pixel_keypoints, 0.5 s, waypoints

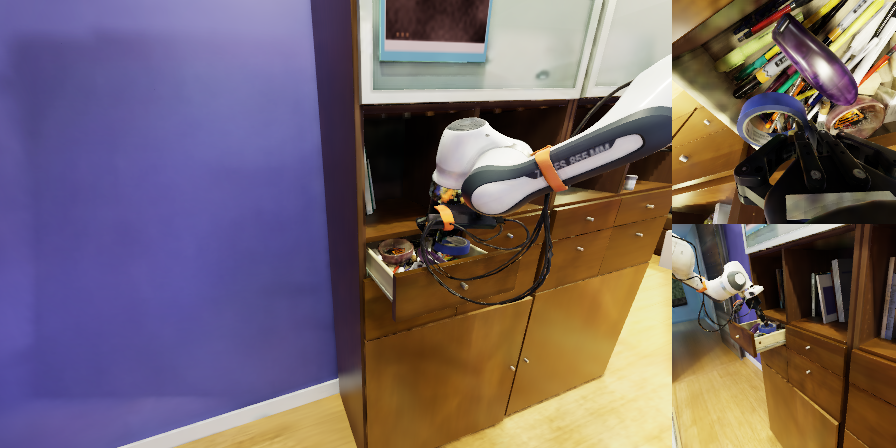R 292 50 730, 10 72 69, -99 0 14, 13. Camera 281, -6 -94 -34

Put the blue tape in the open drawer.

R606485512602531511595531509
